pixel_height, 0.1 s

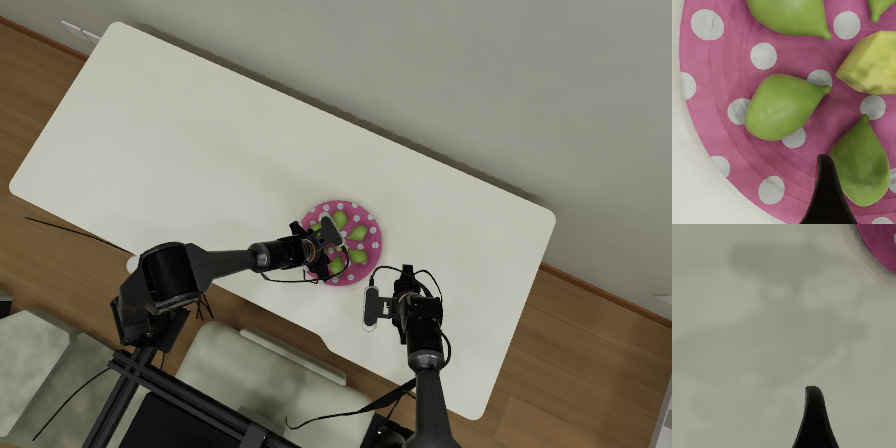R 142 939 -6, 0 100 9, 5 -9 99, 46. L -51 1048 120, 20 97 13, 53 0 -85, 43. Camera 1097, 0 98 18, 100 0 0

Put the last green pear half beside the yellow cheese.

R401301158500500500501 L302243111495488503501
